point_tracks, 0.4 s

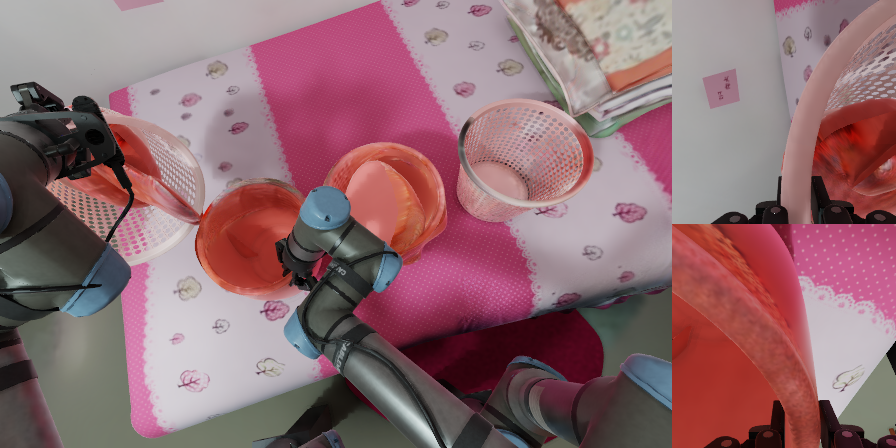R -109 127 755, -29 51 81, 61 75 -25, 25. L -412 -159 496, -32 -46 83, 15 84 53, 17. Camera 988, -12 -32 -94
0: (300.5, 255.9, 0.657)
1: (285.3, 269.7, 0.760)
2: (296.0, 284.6, 0.749)
10: (40.2, 142.2, 0.397)
11: (81.5, 134.8, 0.506)
12: (68.0, 111.5, 0.487)

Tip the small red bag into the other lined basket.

0: (300.5, 255.9, 0.657)
1: (285.3, 269.6, 0.760)
2: (296.1, 284.7, 0.749)
10: (61.9, 150.8, 0.405)
11: (94.4, 124.4, 0.501)
12: (86.4, 111.8, 0.488)
